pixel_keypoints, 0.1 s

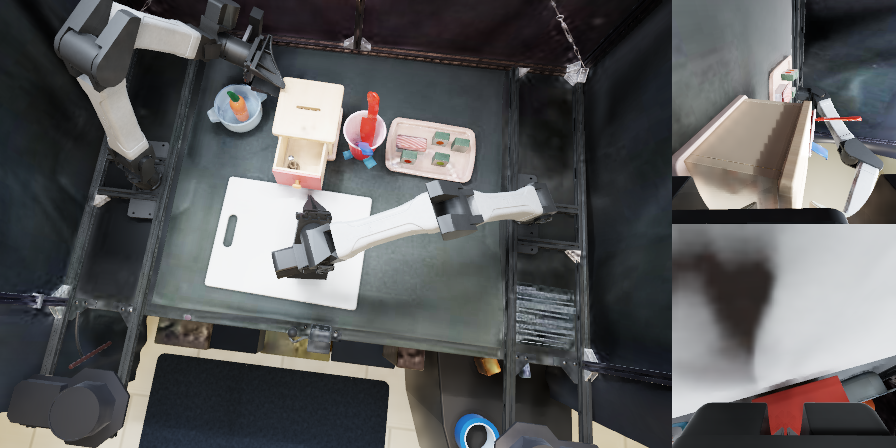R -61 -58 931, -22 -48 85, -95 -8 -29, 2. L -135 -318 943, 91 37 18, 25 -16 -95, 45. Camera 954, 1 -23 -97

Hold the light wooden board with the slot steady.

R482496491478460493466458490 L395267500445291504442309497
